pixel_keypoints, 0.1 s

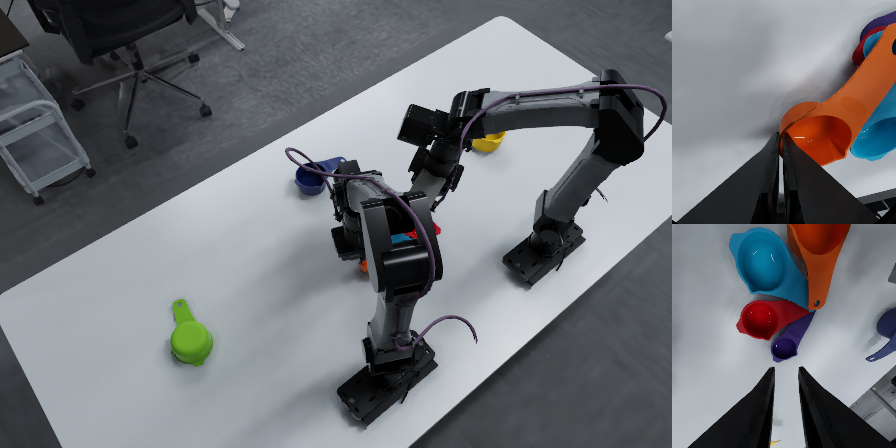R 189 -70 1171, -16 50 85, -90 -43 8, 23. L 49 73 1170, 4 56 83, 97 -22 10, 3. Camera 1059, 1 -55 -84

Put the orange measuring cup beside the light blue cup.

R606401500598459500577444500 L522505504526548504518551505
